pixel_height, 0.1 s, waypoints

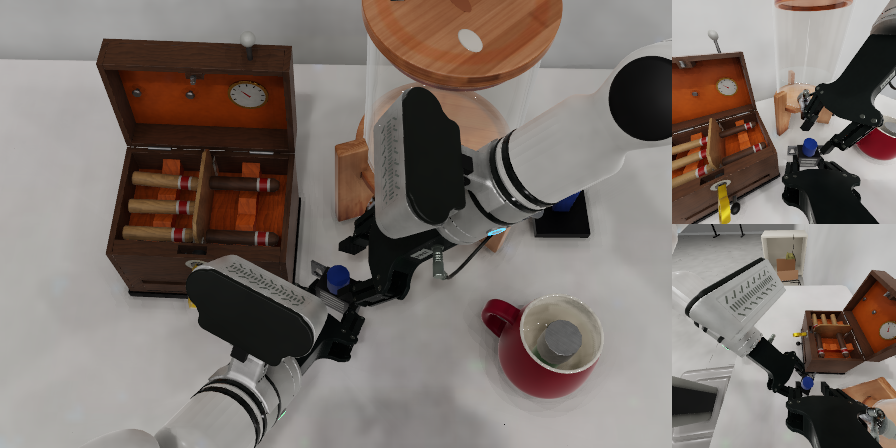R 17 635 267, -54 84 1, 3 0 100, 40. L -4 689 254, 36 66 66, 88 0 -48, 36. Camera 768, 0 90 44, 100 0 0

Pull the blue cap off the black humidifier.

R339276115500500500497 L332302079500500500480
